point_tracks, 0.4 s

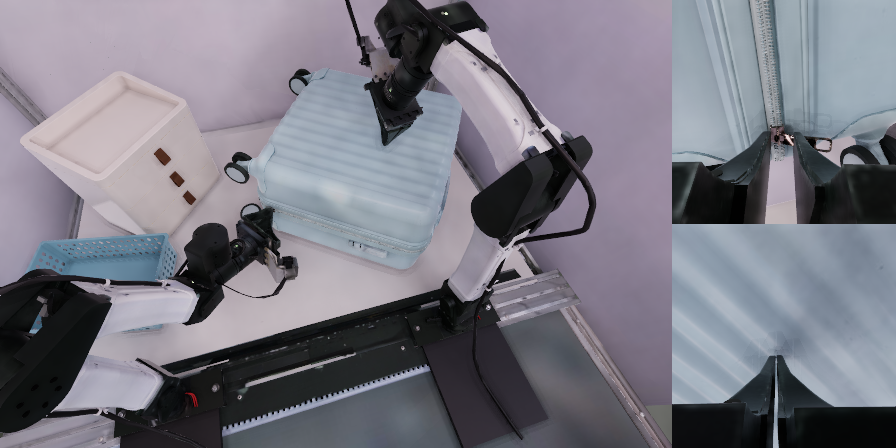R 104 -183 650, -22 18 96, 89 -37 27, 0. L -151 -19 712, 60 -52 62, -15 68 72, 13. Camera 720, 0 -53 -85
0: (411.6, 104.8, 0.535)
1: (381.7, 137.8, 0.648)
2: (389.8, 135.0, 0.653)
10: (227.5, 244.8, 0.638)
11: (270.0, 220.5, 0.723)
12: (270.0, 210.5, 0.700)

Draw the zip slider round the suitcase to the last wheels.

0: (409.4, 115.4, 0.554)
1: (386.1, 154.6, 0.663)
2: (394.0, 151.7, 0.668)
10: (228.7, 247.4, 0.635)
11: (272.3, 221.7, 0.715)
12: (272.4, 215.6, 0.701)
